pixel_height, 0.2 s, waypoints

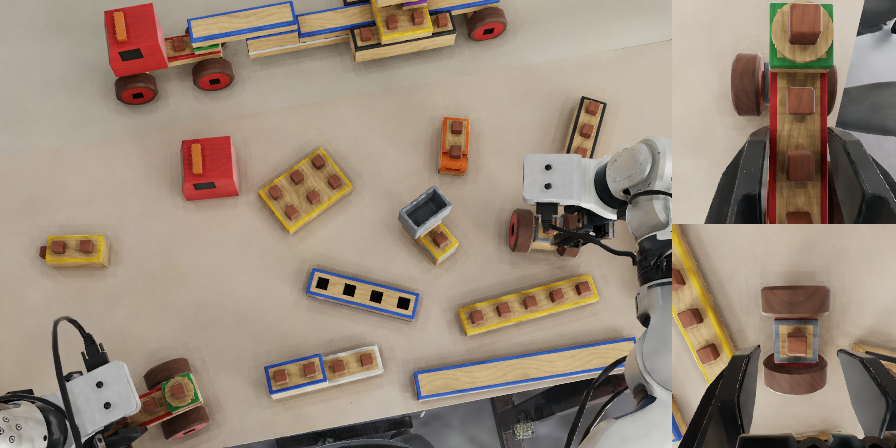R 248 856 289, -26 97 1, 8 1 100, 46. L -207 846 77, 48 85 21, 40 0 -92, 31. Camera 929, 0 95 32, 100 0 0

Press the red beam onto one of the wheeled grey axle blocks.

R559220073500500500501 L128417078498500499469
